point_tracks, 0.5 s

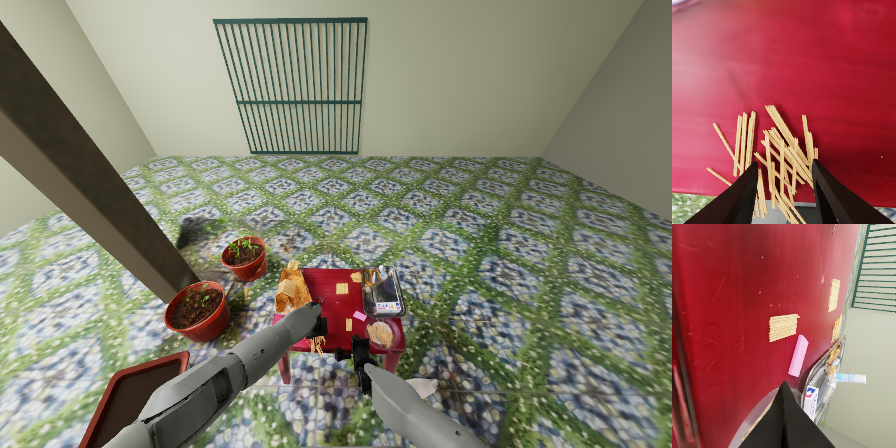R 92 493 859, -9 -10 99, -6 -99 -11, 0. L -84 504 897, 5 76 65, 99 -11 6, 43. Base. Camera 979, 0 -77 -64
0: (363.2, 358.0, 0.740)
1: (357.1, 338.8, 0.860)
2: (356.9, 334.5, 0.858)
10: (314.5, 323.2, 0.818)
11: (324.4, 333.5, 0.898)
12: (310.7, 335.5, 0.895)
base: (0.000, 0.000, 0.000)

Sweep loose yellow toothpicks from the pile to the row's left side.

0: (363.2, 358.0, 0.740)
1: (357.2, 338.8, 0.860)
2: (357.0, 334.5, 0.858)
10: (312.5, 324.1, 0.819)
11: (320.6, 334.9, 0.897)
12: (310.1, 336.3, 0.894)
